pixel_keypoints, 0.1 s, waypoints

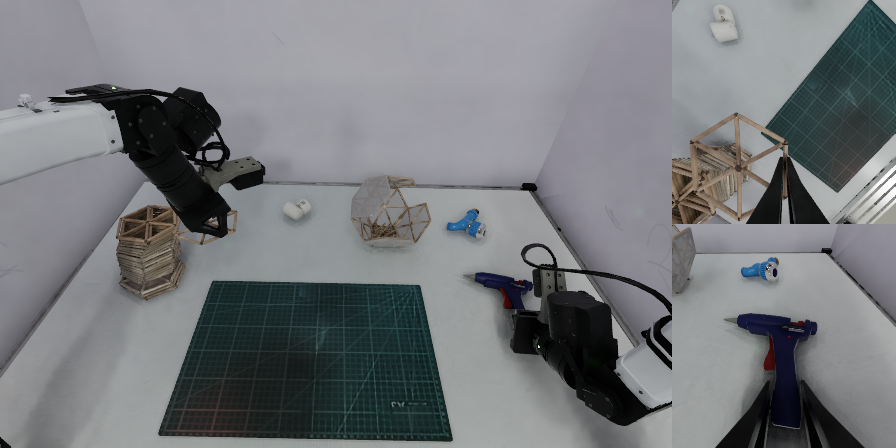R 355 174 674, 7 -15 99, 100 5 -7, 30. L -198 11 607, 23 58 78, 62 53 -58, 4. Camera 589, 2 -76 -65

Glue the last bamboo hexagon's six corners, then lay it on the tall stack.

R719686499680638498691639501 L307424507355495516350487510
